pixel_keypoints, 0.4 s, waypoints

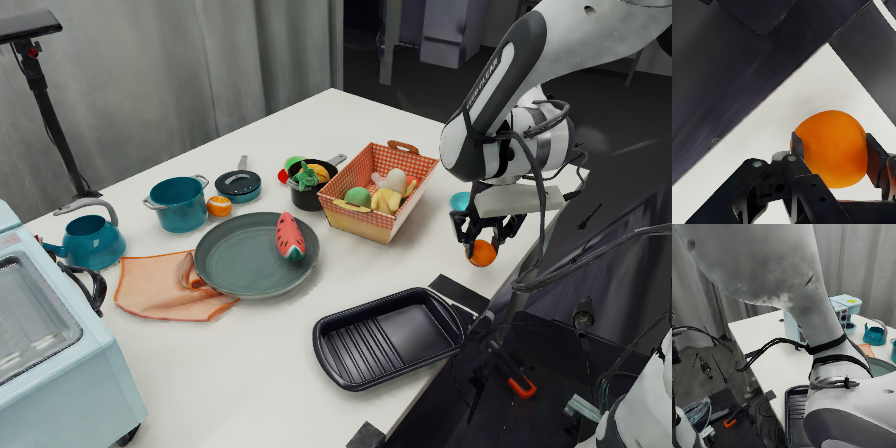R 282 52 885, 4 82 56, -99 9 -6, 46. Camera 642, 0 -79 -61

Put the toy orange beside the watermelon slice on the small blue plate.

R648384640646456632636460631
